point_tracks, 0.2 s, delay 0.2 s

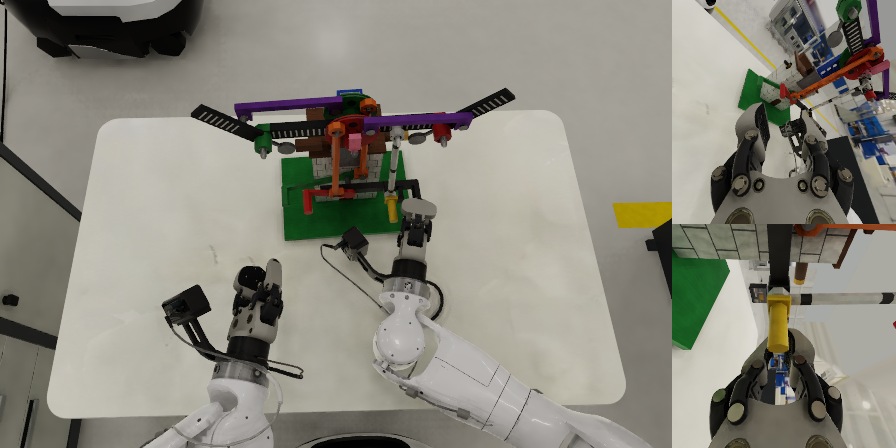R 143 -32 865, 19 -90 39, 0 -40 -92, 14. L -105 68 740, 13 -85 50, 63 -32 -70, 40. Camera 897, 0 -39 -92
0: (409.2, 270.0, 0.818)
1: (416.8, 209.7, 0.880)
2: (419.7, 201.2, 0.849)
10: (248.7, 348.6, 0.680)
11: (276.9, 264.5, 0.719)
12: (255.5, 274.8, 0.761)

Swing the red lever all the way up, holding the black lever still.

0: (408.7, 268.7, 0.815)
1: (416.4, 207.0, 0.873)
2: (418.8, 200.3, 0.848)
10: (245.5, 354.3, 0.688)
11: (273.8, 271.7, 0.733)
12: (252.2, 282.7, 0.774)
